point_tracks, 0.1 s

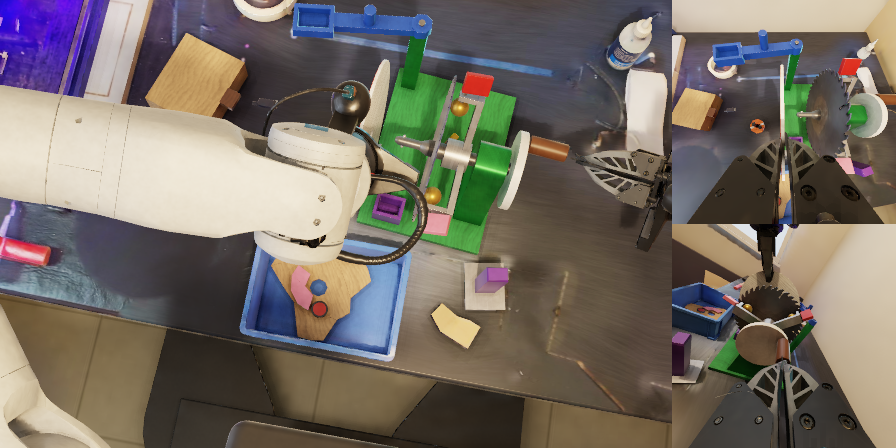R 281 -74 936, -85 -34 41, 24 -93 -29, 0. L 25 -84 898, 18 -22 96, 96 24 -13, 4. Camera 1068, 0 -23 -97
0: (689.2, 194.0, 0.886)
1: (579.1, 168.0, 0.938)
2: (584.8, 151.3, 0.933)
10: (338.7, 163.9, 0.783)
11: (369.0, 150.3, 0.896)
12: (347.9, 145.3, 0.899)

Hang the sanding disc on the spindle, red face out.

0: (690.6, 194.1, 0.886)
1: (580.5, 168.2, 0.939)
2: (586.1, 151.5, 0.933)
10: (351.3, 163.2, 0.788)
11: (375.8, 148.3, 0.902)
12: (358.2, 144.1, 0.904)
